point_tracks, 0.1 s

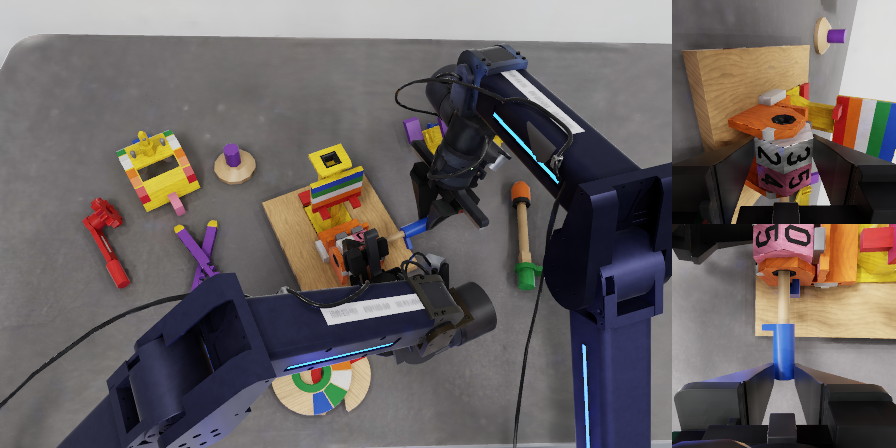R 134 -6 743, -20 68 71, -43 -71 56, 17. L 22 50 711, -39 -44 81, -18 -83 -53, 46. Camera 700, 2 -51 -86
0: (457.3, 157.0, 0.658)
1: (434.2, 228.9, 0.732)
2: (420.6, 211.1, 0.753)
10: (391.9, 308.0, 0.614)
11: (347.4, 240.2, 0.693)
12: (354.9, 277.3, 0.728)

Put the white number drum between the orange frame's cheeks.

0: (452.8, 158.8, 0.656)
1: (426.6, 226.5, 0.736)
2: (419.4, 216.9, 0.747)
10: (391.8, 307.9, 0.614)
11: (350.1, 253.6, 0.706)
12: (352.4, 264.8, 0.716)
